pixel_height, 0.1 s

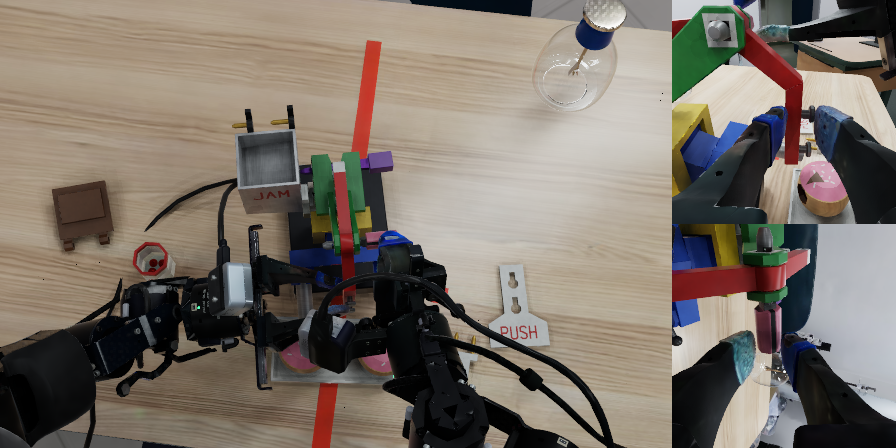R 50 700 216, -18 42 89, -1 -91 42, 15. L 5 752 181, 99 -12 9, 9 0 -100, 19. Camera 895, 0 95 32, 100 0 0

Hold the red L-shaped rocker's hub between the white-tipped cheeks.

R391243196482500498485 L341297143500500500484
